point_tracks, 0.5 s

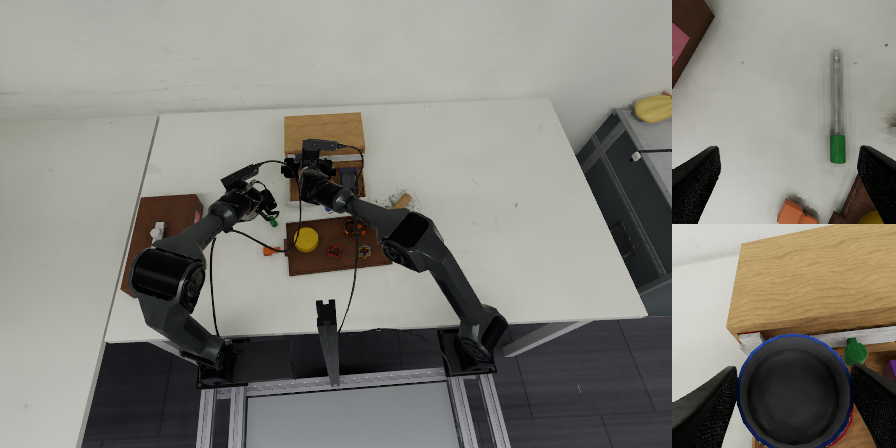R -83 -171 1052, -15 -39 91, 99 3 17, 76. L -237 -26 995, -20 15 97, 85 -47 25, 97. Camera 954, -1 -49 -87
0: (310.2, 175.0, 0.943)
1: (289.6, 162.5, 1.043)
2: (323.6, 164.3, 1.060)
10: (245.5, 205.3, 0.879)
11: (266.6, 204.2, 1.010)
12: (227.1, 224.6, 0.981)

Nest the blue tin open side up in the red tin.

0: (309.2, 184.8, 0.977)
1: (294.9, 169.7, 1.081)
2: (324.1, 167.8, 1.083)
10: (245.4, 205.3, 0.879)
11: (266.2, 204.3, 1.010)
12: (226.5, 224.6, 0.980)
